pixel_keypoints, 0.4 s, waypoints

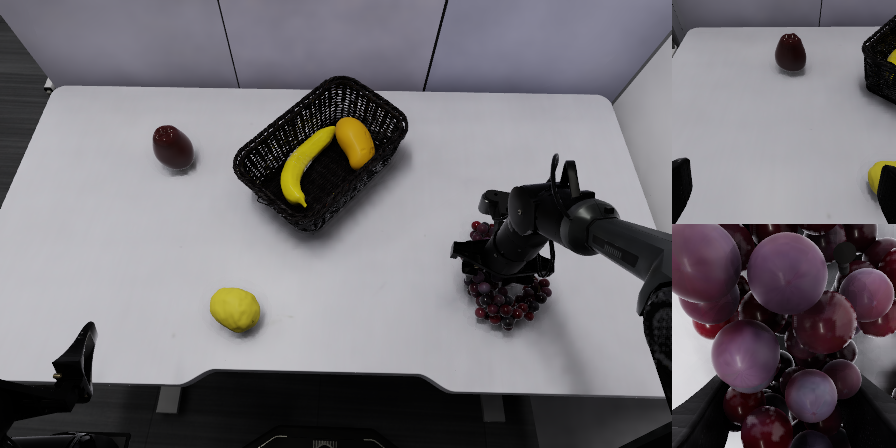R 244 84 706, 1 47 88, 98 18 -11, 53. L -315 117 457, -2 -55 84, 100 4 5, 100. Camera 693, 0 -47 -88

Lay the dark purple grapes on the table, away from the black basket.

R678532505633572504670585507 L130832500
